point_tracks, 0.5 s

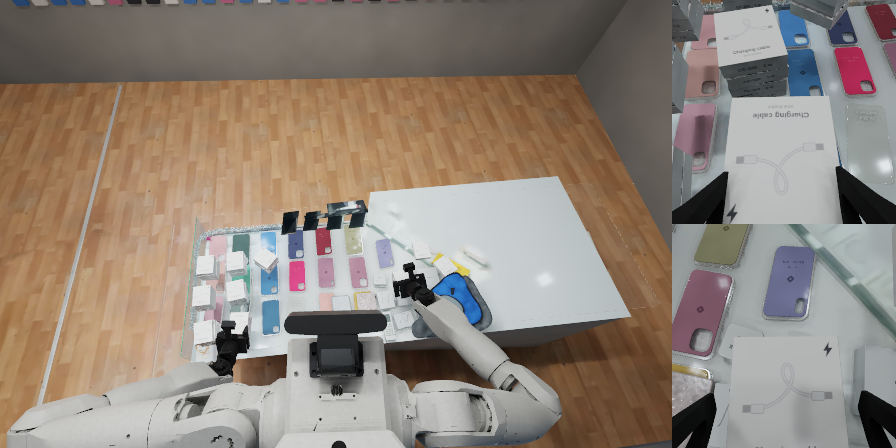R 287 236 1453, -18 -20 96, 96 -24 13, 89. L -363 388 1277, -1 -39 92, 100 -1 1, 62. Camera 1411, 0 -48 -88
0: (415.7, 291.2, 1.337)
1: (392.1, 283.4, 1.446)
2: (416.4, 276.8, 1.460)
10: (229.0, 352.9, 1.166)
11: (248.9, 328.9, 1.277)
12: (226.7, 329.1, 1.276)

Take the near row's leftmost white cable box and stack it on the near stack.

0: (415.1, 290.7, 1.343)
1: (391.5, 282.9, 1.451)
2: (416.0, 276.2, 1.465)
10: (227.7, 353.3, 1.180)
11: (247.0, 329.5, 1.290)
12: (226.1, 329.6, 1.289)
